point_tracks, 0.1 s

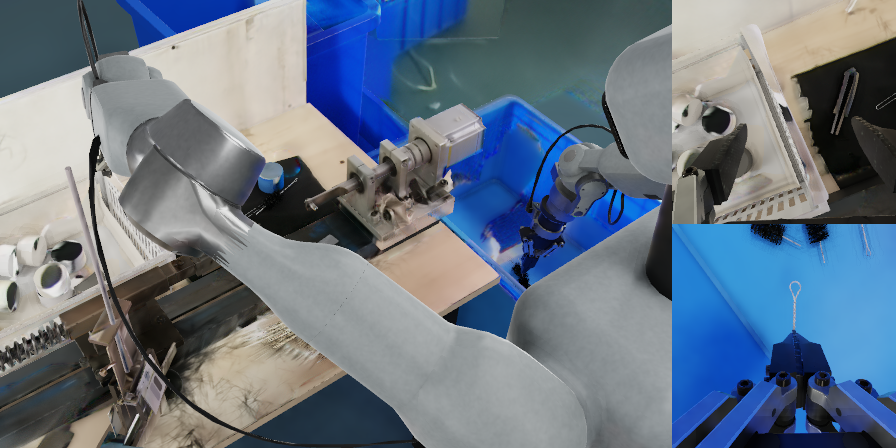R 393 98 1694, -20 70 69, 98 13 16, 1. L -316 -84 1279, -18 29 94, 96 -17 24, 74. Camera 1077, 0 -69 -72
0: (545.1, 231.2, 1.612)
1: (518.5, 270.2, 1.692)
2: (528.0, 271.4, 1.696)
10: (132.0, 142.0, 1.166)
11: (166.3, 166.3, 1.290)
12: (105.8, 175.7, 1.268)

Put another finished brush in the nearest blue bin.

0: (546.3, 247.6, 1.631)
1: (521.3, 286.2, 1.711)
2: (530.2, 287.0, 1.714)
10: (131.9, 142.0, 1.166)
11: (166.4, 166.3, 1.290)
12: (105.3, 175.7, 1.268)
